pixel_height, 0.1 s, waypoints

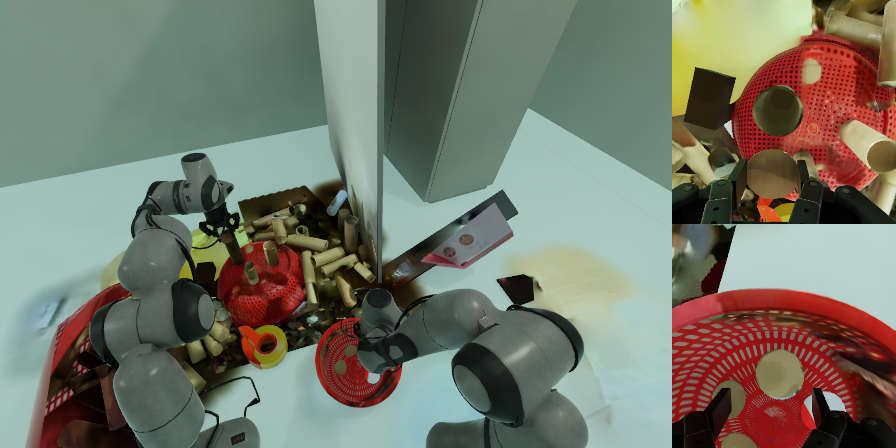R 110 1108 438, 0 100 1, 75 0 -67, 70. L -416 860 751, 0 100 0, 93 0 37, 45. Camera 1180, -1 73 69, 100 1 0

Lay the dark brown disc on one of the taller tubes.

R370348070501498499501 L226236321500499500460
